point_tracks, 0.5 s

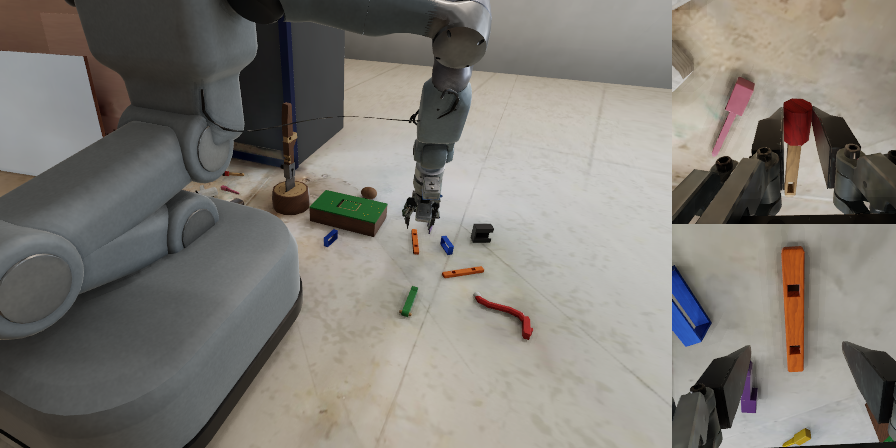R 253 9 1219, 2 66 75, -99 -6 8, 62. L -442 -204 1562, 12 81 58, 2 -58 81, 18. Camera 755, 0 -83 -56
0: (423.9, 199.4, 1.129)
1: (431.8, 227.8, 1.216)
2: (404.7, 226.1, 1.223)
10: (214.7, 144.0, 1.493)
11: (225.0, 169.9, 1.577)
12: (222.5, 174.5, 1.547)

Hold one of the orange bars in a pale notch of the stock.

0: (424.0, 199.4, 1.129)
1: (431.9, 227.8, 1.216)
2: (404.6, 226.0, 1.223)
10: (215.0, 144.4, 1.492)
11: (224.7, 171.4, 1.569)
12: (223.4, 173.8, 1.552)
